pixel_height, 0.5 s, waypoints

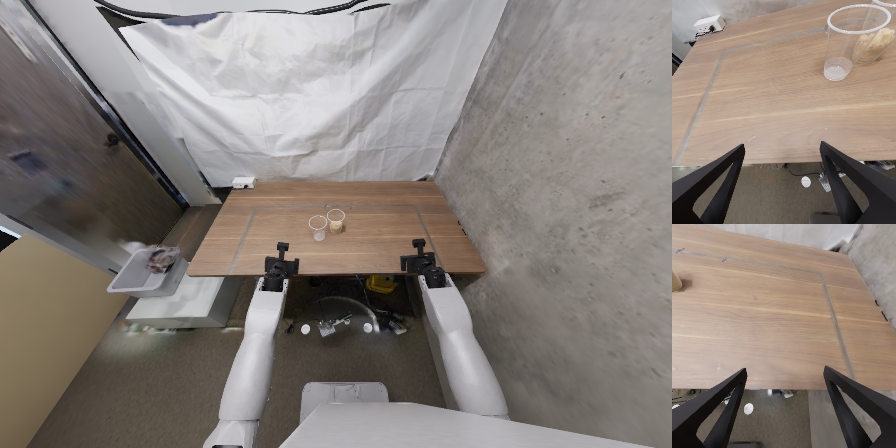R 344 721 439, 6 61 79, 99 -14 4, 90. L -224 736 428, -9 63 77, 99 16 -1, 89. Base. Camera 846, 0 75 66, 100 -1 0

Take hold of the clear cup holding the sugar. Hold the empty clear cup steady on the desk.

R413257125500500500499 L285260110500500500500 B523507500
